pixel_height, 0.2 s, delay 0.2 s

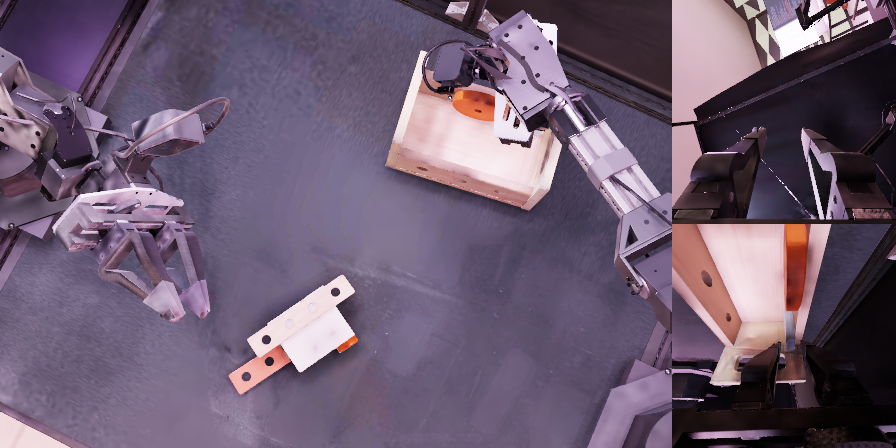R 264 1124 353, 33 94 -10, 28 0 96, 26. L -128 781 73, 66 -18 -73, 42 90 15, 33. Camera 1212, 0 98 18, 100 0 0

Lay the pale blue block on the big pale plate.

R541114086500501500475 L187306431500500500501
